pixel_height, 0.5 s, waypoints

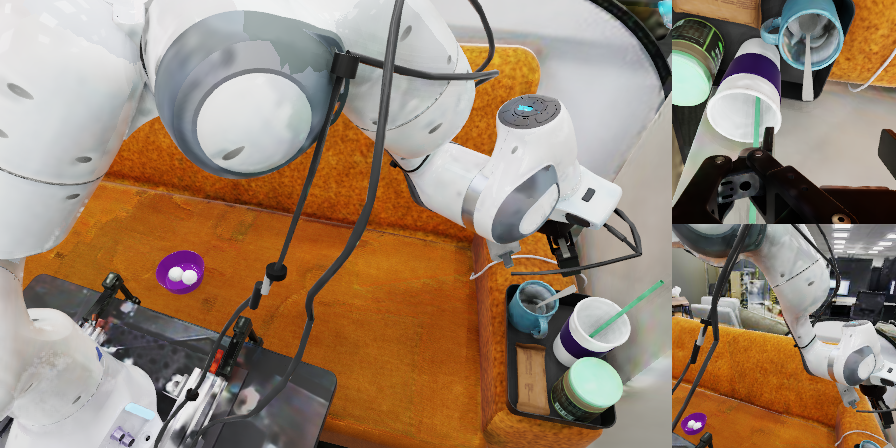R 383 660 446, 46 89 1, 0 -1 100, 76. Camera 1065, 0 79 61, 100 0 0

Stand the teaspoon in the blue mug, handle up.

R552251414500499505512
